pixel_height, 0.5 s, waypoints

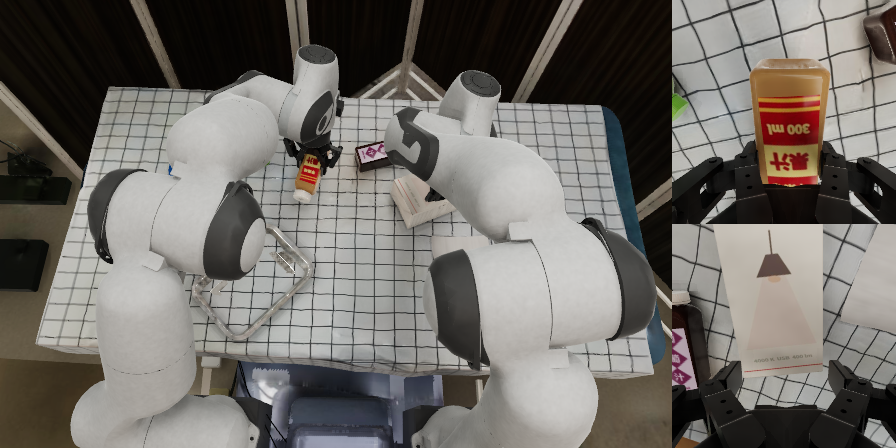R 189 989 521, -14 99 -4, 30 0 -95, 76. L -64 1038 588, -8 98 -16, 96 3 -29, 43. Camera 1133, -1 92 39, 100 1 0

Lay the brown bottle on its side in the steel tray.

R423182143500500501501 L312166106496500498460
